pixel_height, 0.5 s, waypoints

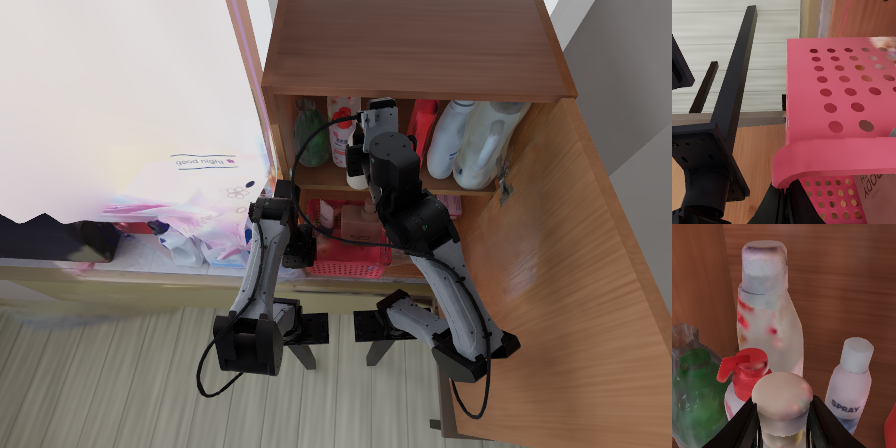R 48 510 465, -18 18 97, 98 -1 19, 25. L -71 827 333, 31 95 -1, 6 -1 100, 3. Camera 972, -1 89 46, 100 1 0

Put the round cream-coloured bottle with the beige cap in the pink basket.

R349152482504450508490 L312258146500500500497
